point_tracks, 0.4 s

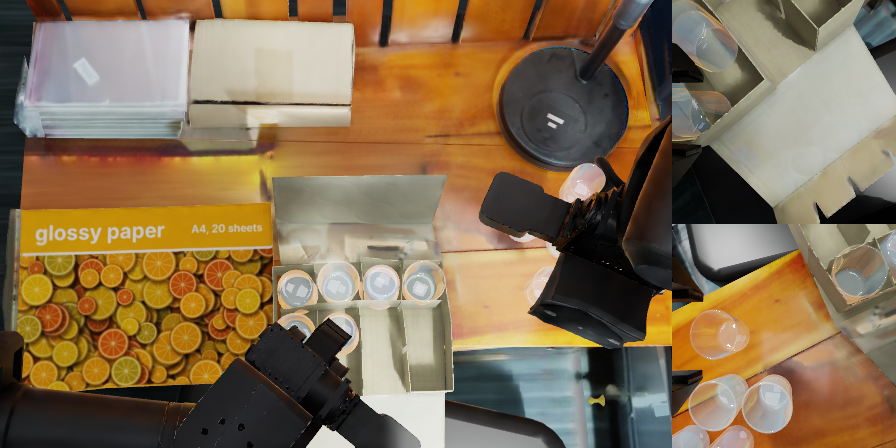R 257 59 886, 0 23 97, 42 -88 21, 50. L -37 177 906, 0 22 98, -62 76 -17, 49. Camera 990, 0 -23 -97
0: (603.3, 256.6, 0.769)
1: (556.5, 306.4, 0.878)
2: (579.0, 249.2, 0.893)
10: (298.5, 376.9, 0.789)
11: (284.2, 405.0, 0.900)
12: (322.5, 356.8, 0.912)

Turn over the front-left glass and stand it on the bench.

0: (603.1, 256.7, 0.769)
1: (556.5, 306.1, 0.879)
2: (578.8, 249.6, 0.893)
10: (298.8, 377.0, 0.789)
11: (291.2, 396.9, 0.902)
12: (316.2, 365.4, 0.910)
